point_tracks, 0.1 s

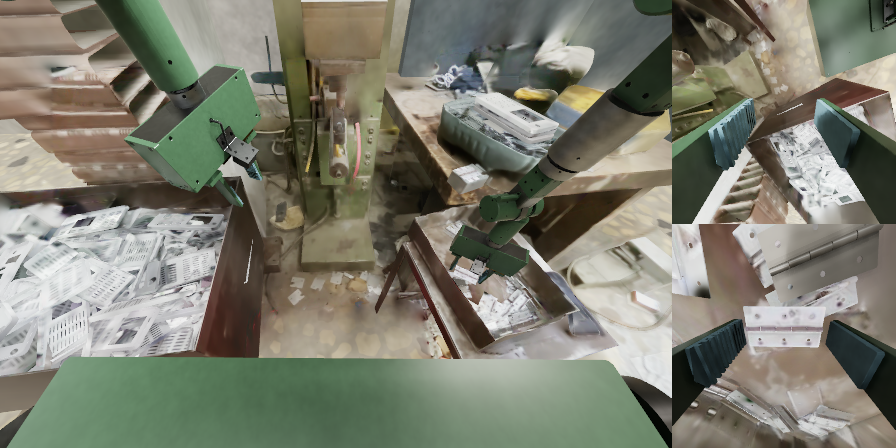R 388 142 677, 0 64 77, -85 -41 35, 75. L -155 -65 387, 6 51 86, -37 81 -45, 55. Base. Head 0 50. Camera 1259, 0 -64 -77
0: (487.4, 249.2, 0.585)
1: (484.3, 279.7, 0.661)
2: (450.7, 264.3, 0.694)
10: (204.7, 122.6, 0.284)
11: (231.5, 202.5, 0.370)
12: (255.9, 170.1, 0.404)
base: (0.000, 0.000, 0.000)
head: (0.000, 0.874)

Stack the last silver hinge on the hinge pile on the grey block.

0: (487.8, 248.4, 0.583)
1: (480.1, 277.0, 0.663)
2: (455.0, 265.5, 0.687)
10: (204.7, 122.5, 0.284)
11: (231.3, 202.6, 0.370)
12: (256.0, 169.9, 0.404)
